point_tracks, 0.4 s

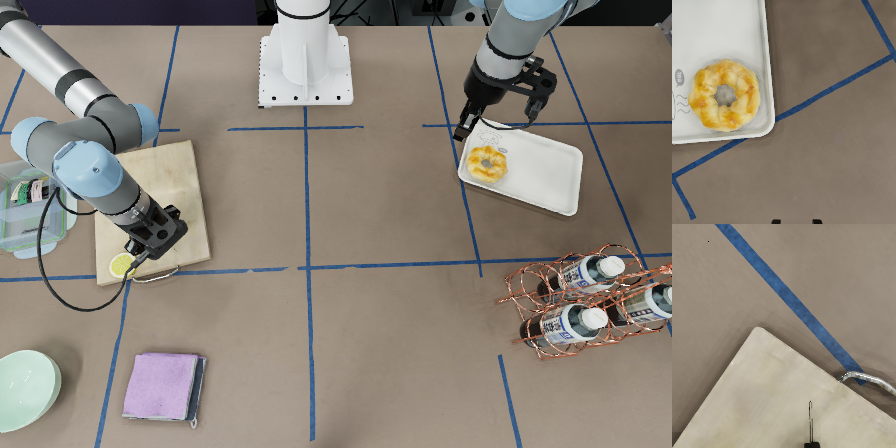R -378 41 820, -4 41 91, -61 71 -35, 1. L 261 -193 762, -3 41 91, -45 81 -38, 24. Camera 810, 4 -41 -91
0: (143.4, 220.0, 0.710)
1: (170.5, 239.1, 0.823)
2: (163.2, 246.0, 0.816)
10: (484.8, 88.1, 0.653)
11: (458.0, 138.8, 0.754)
12: (464.8, 123.8, 0.770)

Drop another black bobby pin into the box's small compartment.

0: (104.7, 204.1, 0.659)
1: (138.7, 226.6, 0.773)
2: (131.8, 234.3, 0.765)
10: (484.8, 87.9, 0.653)
11: (458.0, 138.8, 0.754)
12: (464.8, 123.7, 0.770)
